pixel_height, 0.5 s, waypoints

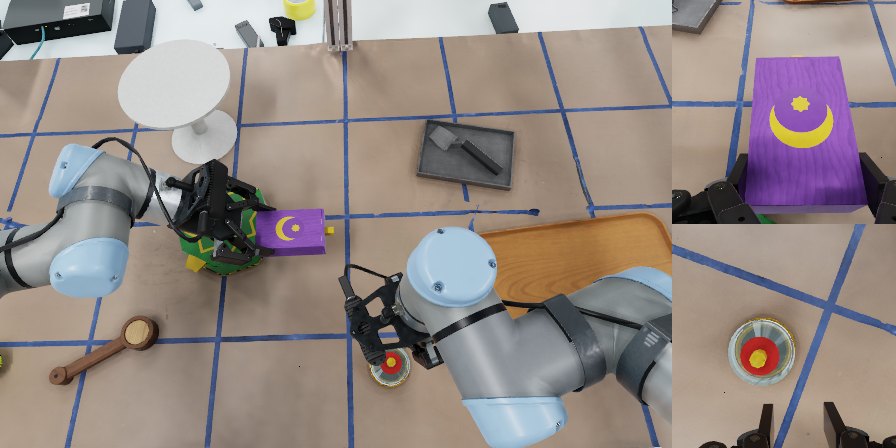R 71 689 123, -5 100 -2, -38 0 93, 36. L -149 677 290, 71 71 1, 2 0 -100, 71. Camera 796, -5 91 41, 100 5 0

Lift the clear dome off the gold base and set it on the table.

R405349107502492493501 L198210107500500500480
